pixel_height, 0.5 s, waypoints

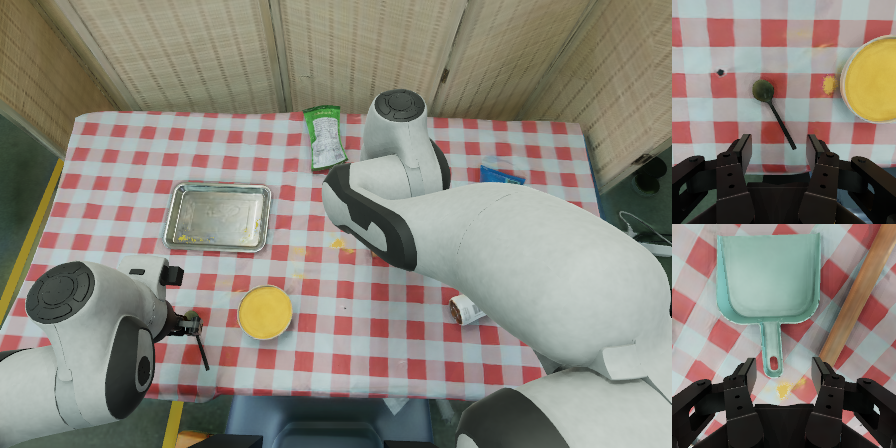R 87 759 351, -1 100 0, 54 0 -84, 50. L -288 732 87, 0 100 0, 100 0 -5, 49. Camera 878, 0 93 37, 100 -1 0

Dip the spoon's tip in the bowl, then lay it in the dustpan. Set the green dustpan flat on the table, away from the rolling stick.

R372201115500497500498 L186337084500446500486
